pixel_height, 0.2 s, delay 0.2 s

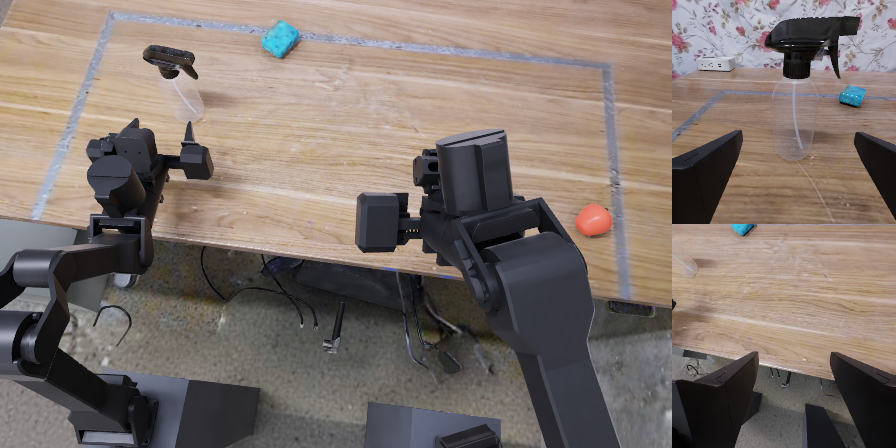R 113 548 217, -15 82 55, 99 14 6, 55. L -278 708 425, 5 20 98, 100 0 -6, 85. Camera 812, 2 94 34, 100 -2 0

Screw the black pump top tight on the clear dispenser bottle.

R420209264500500500500 L161129109499500500501
